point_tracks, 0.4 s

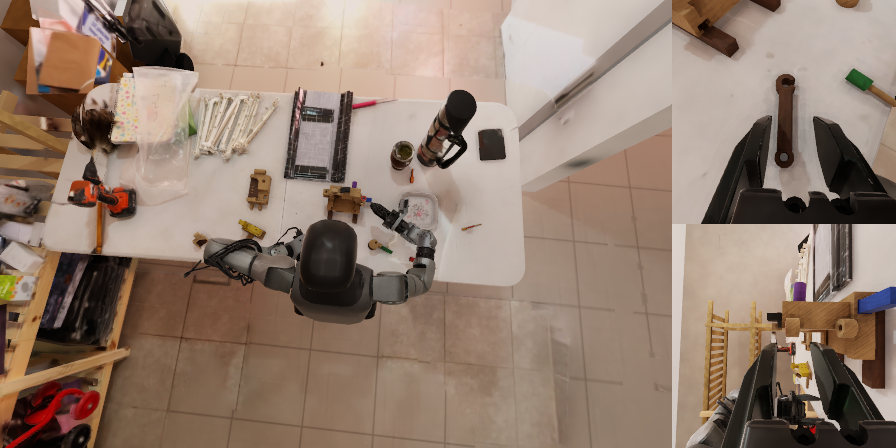R 129 -62 976, -79 -59 14, 1 21 98, 26. L -85 80 1025, 71 -13 70, 39 89 -23, 34. Camera 1044, -1 -21 -98
0: (401.2, 226.8, 0.959)
1: (373.7, 204.5, 0.953)
2: (372.2, 208.2, 0.998)
10: (285.8, 252.3, 0.942)
11: (315.7, 252.5, 1.019)
12: (310.2, 239.1, 1.032)

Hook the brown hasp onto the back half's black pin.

0: (401.2, 226.8, 0.959)
1: (373.8, 204.4, 0.953)
2: (372.2, 208.1, 0.998)
10: (292.4, 249.8, 0.962)
11: (321.1, 249.9, 1.041)
12: (315.4, 236.5, 1.052)
